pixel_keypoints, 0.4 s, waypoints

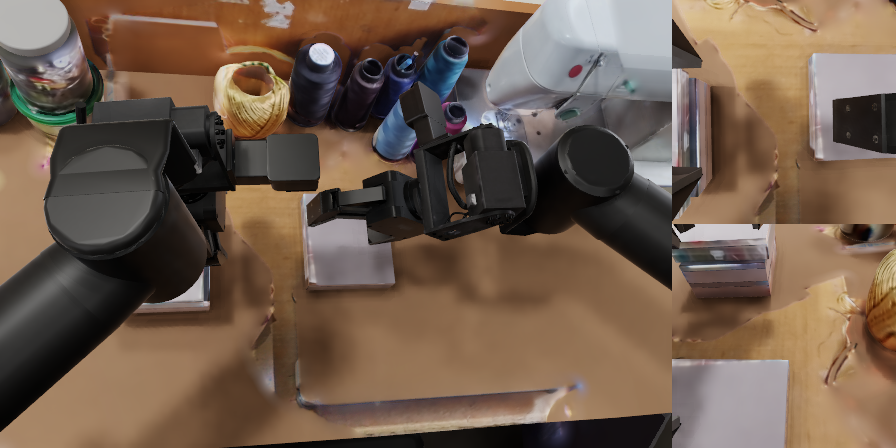R -5 6 690, -76 27 59, 65 21 73, 106. L -139 -1 648, 1 33 94, 7 94 -33, 74. Camera 735, 21 -34 -92

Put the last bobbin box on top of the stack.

R623460547509486548570516544 L438457611452562596449461590
